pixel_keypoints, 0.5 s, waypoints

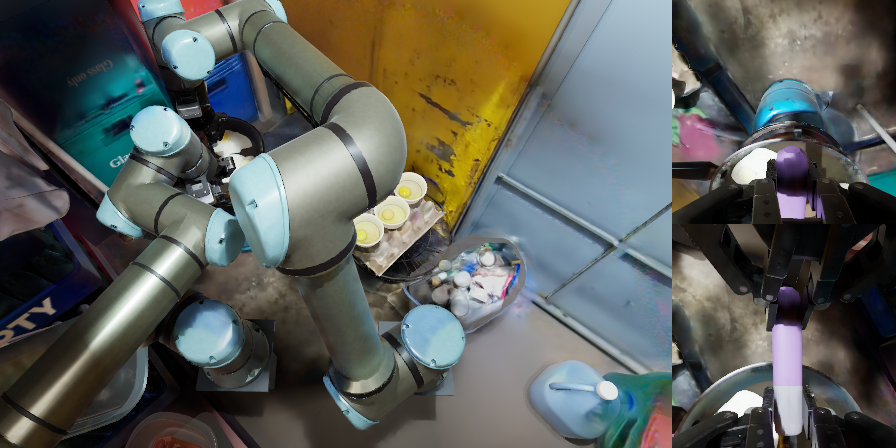R -303 -166 906, 2 70 71, -95 24 -21, 25. L -278 -98 875, -6 13 99, -95 31 -10, 25. Camera 1232, -2 -48 -88

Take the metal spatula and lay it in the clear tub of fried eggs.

R357324501387389504356398498 L362414500373437501382433498
